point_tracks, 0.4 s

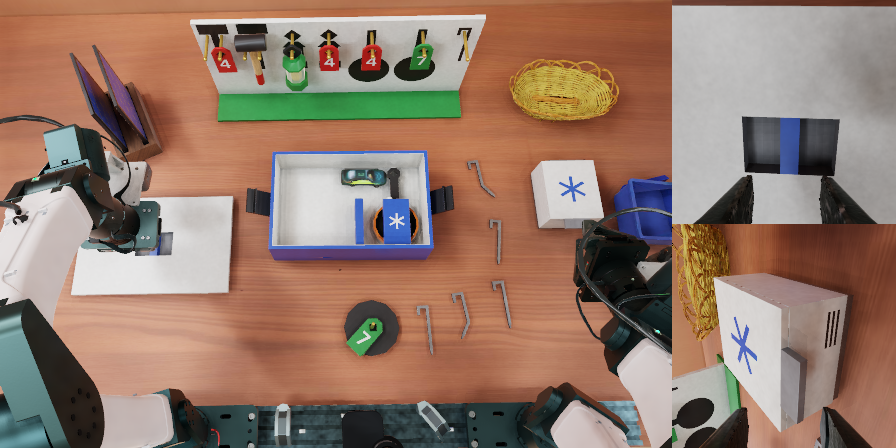R 378 17 745, 0 -59 80, 2 80 59, 37. L -299 17 764, -3 18 98, 100 -2 3, 34. Camera 795, -1 -32 -95
0: (625.2, 291.8, 0.649)
1: (592.8, 220.3, 0.728)
2: (582.3, 250.2, 0.762)
10: (109.2, 220.1, 0.646)
11: (159.7, 234.6, 0.765)
12: (124.5, 235.2, 0.763)

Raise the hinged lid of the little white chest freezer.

0: (618.9, 281.4, 0.664)
1: (587.5, 213.9, 0.745)
2: (577.4, 243.2, 0.777)
10: (109.4, 220.1, 0.646)
11: (159.3, 234.5, 0.765)
12: (125.0, 235.1, 0.763)
